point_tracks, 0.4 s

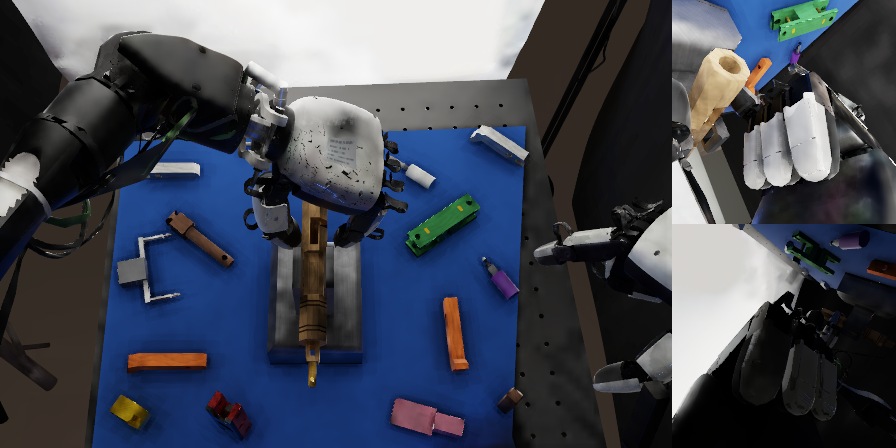R 224 80 638, -87 40 28, 36 91 -18, 97, tips 41 137 67, 44 10 77, 27 75 4, 40 74 -11, 54 71 -26. L -16 12 667, -1 90 43, 100 0 1, 31, tips 29 -104 72, 28 -49 74, 13 -73 13, 26 -76 -3, 41 -77 -15. Camera 684, 0 -46 -89
0: (713.2, 261.2, 0.604)
1: (553.0, 252.8, 0.648)
2: (607.1, 372.1, 0.627)
3: (0.041, 0.137, 0.067)
4: (0.044, 0.010, 0.077)
5: (0.027, 0.075, 0.004)
6: (0.040, 0.074, -0.011)
7: (0.054, 0.071, -0.026)
10: (318.6, 116.0, 0.615)
11: (345.6, 236.8, 0.667)
12: (292.9, 236.7, 0.666)
13: (0.029, -0.104, 0.072)
14: (0.028, -0.049, 0.074)
15: (0.013, -0.073, 0.013)
16: (0.026, -0.076, -0.003)
17: (0.041, -0.077, -0.015)

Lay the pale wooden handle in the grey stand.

0: (713.3, 261.4, 0.604)
1: (553.1, 253.0, 0.648)
2: (607.2, 372.3, 0.627)
10: (316.6, 119.2, 0.612)
11: (348.1, 241.8, 0.661)
12: (287.0, 241.4, 0.662)
